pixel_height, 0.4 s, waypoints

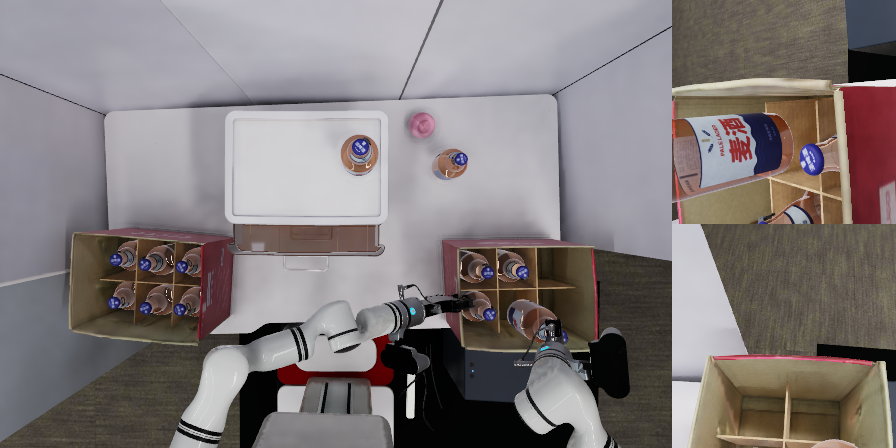R 381 987 -231, 39 92 5, 12 0 -99, 27. L 230 1141 -190, 77 64 7, -64 77 -4, 19. Camera 1400, -3 100 -2, 100 3 0

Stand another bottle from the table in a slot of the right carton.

R531320271500500500473 L458299257500500501481
